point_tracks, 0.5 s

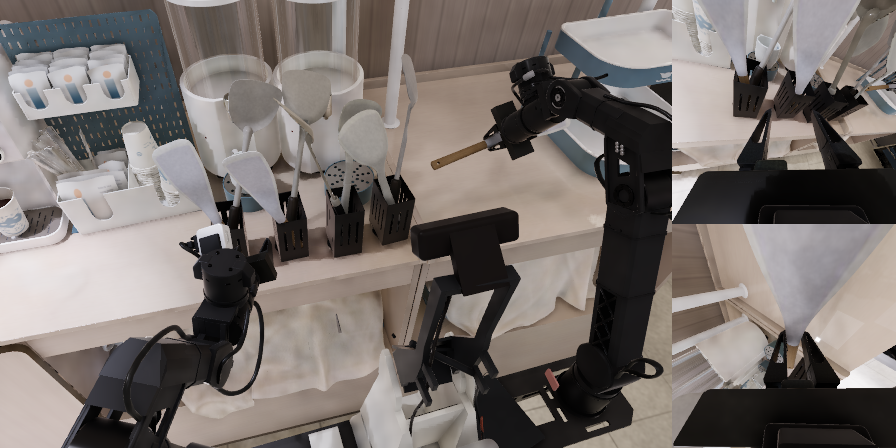R 330 -174 967, -22 13 97, 38 92 -4, 20. L -143 40 772, 4 -53 85, 94 -27 -21, 50. Camera 769, 0 -67 -74
0: (526.3, 122.7, 0.851)
1: (487.2, 133.5, 0.968)
2: (494.7, 150.9, 0.966)
10: (236.0, 294.3, 0.671)
11: (270.9, 242.3, 0.765)
12: (233.8, 252.9, 0.780)

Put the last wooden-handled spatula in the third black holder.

0: (509.4, 137.0, 0.741)
1: (469.7, 130.6, 0.853)
2: (475.6, 138.7, 0.859)
10: (236.1, 294.2, 0.671)
11: (270.9, 242.3, 0.765)
12: (233.8, 252.8, 0.780)
